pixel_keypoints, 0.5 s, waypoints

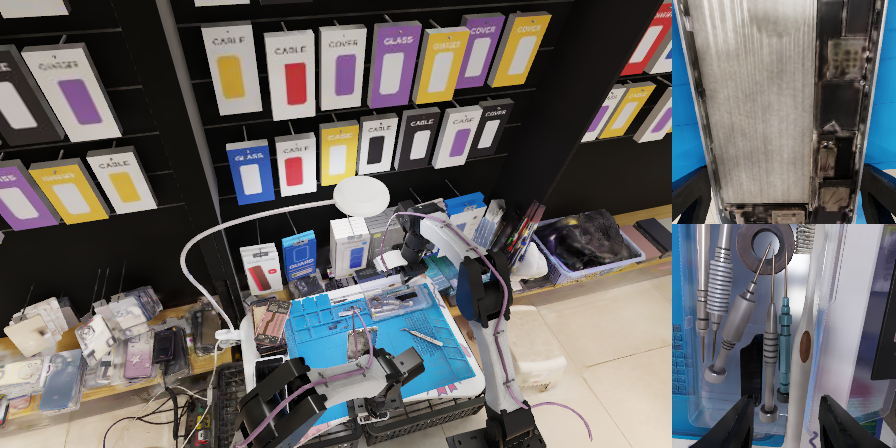R 191 153 1110, -16 72 68, -35 -68 64, 33. L 86 440 933, -3 61 79, 99 -10 12, 76. Camera 1000, 0 -68 -74

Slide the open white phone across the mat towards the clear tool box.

R577537500568587502562569497 L543722528554739525520746528
